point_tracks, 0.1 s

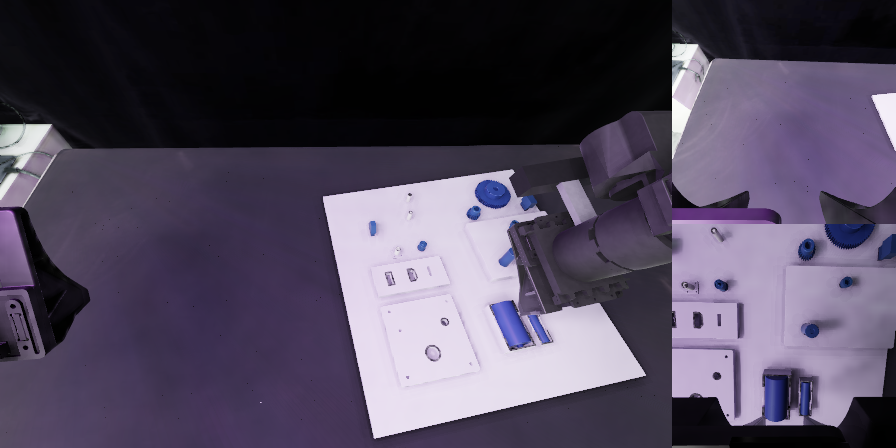R 260 105 416, -7 35 93, 98 -17 13, 39. L -262 69 282, -9 -24 97, 100 -6 8, 73. Camera 491, 1 -55 -84
0: (624.9, 291.6, 0.304)
1: (519.9, 311.1, 0.412)
2: (561.5, 301.7, 0.420)
10: (-158.0, 417.2, 0.166)
11: (89.2, 300.0, 0.286)
12: (-26.7, 308.4, 0.279)

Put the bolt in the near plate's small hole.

0: (642.2, 267.7, 0.296)
1: (524.5, 274.8, 0.410)
2: (567.7, 268.3, 0.417)
10: (-157.8, 416.9, 0.167)
11: (89.6, 300.1, 0.286)
12: (-27.1, 308.5, 0.279)
